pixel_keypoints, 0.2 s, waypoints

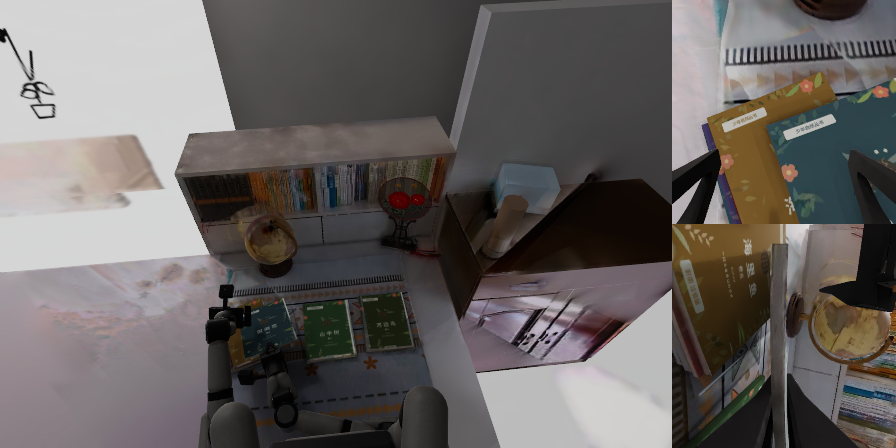R -214 398 1145, -32 -40 86, -14 -88 -46, 8. L -346 309 1223, 4 5 100, 100 -4 -4, 90. Camera 1204, -3 -70 -71

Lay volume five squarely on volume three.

R441723497435683495434678499 L389644500416632500388633500
